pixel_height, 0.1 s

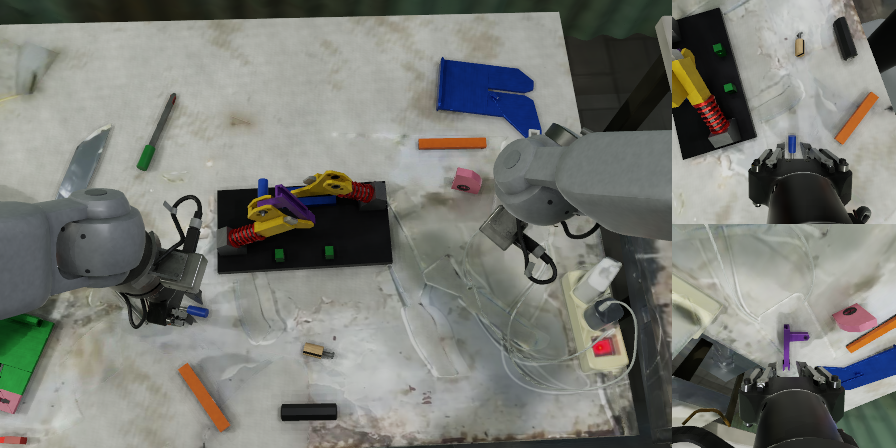R 319 950 422, 34 86 37, -73 -1 68, 32. L -199 983 240, 17 99 -3, -22 1 -97, 26. Camera 996, 0 94 35, 100 0 0

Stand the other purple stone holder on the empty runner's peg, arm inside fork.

R553185025500500499499 L196311013500500500501
